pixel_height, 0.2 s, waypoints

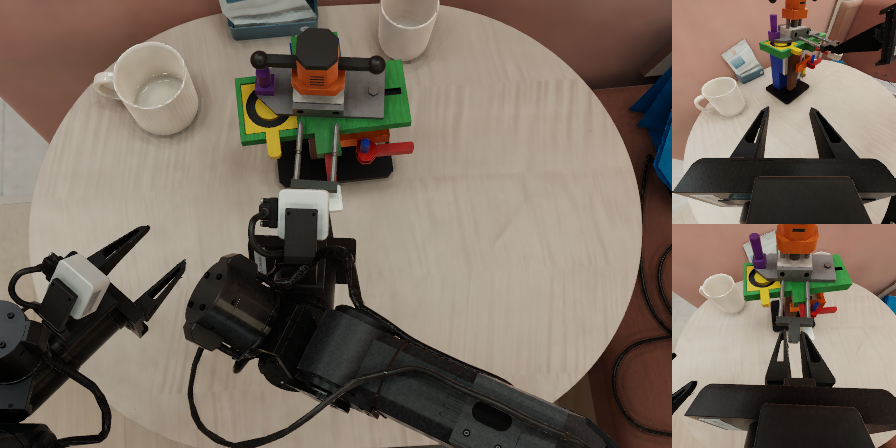R -25 709 203, 4 52 85, 100 -1 -5, 14. L -185 739 168, 62 23 75, 77 -2 -64, 53. Camera 910, 0 97 26, 100 0 0

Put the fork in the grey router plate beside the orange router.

R312211203500500500486 L159253171500500500501
